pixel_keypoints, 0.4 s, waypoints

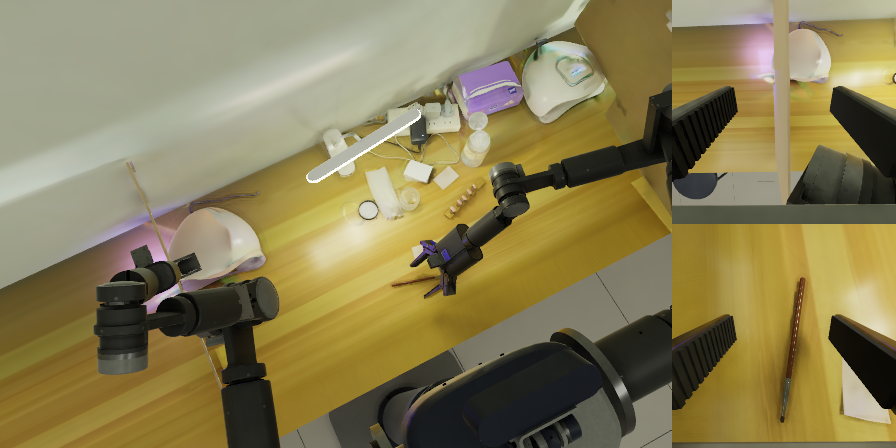R 201 137 1415, -46 52 72, -34 -85 40, 75. L -301 91 1028, -14 3 99, 91 -40 14, 75. Camera 1429, -1 -30 -95

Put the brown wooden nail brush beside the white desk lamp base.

R620550507598609510579558502 L319584500356561500305594500
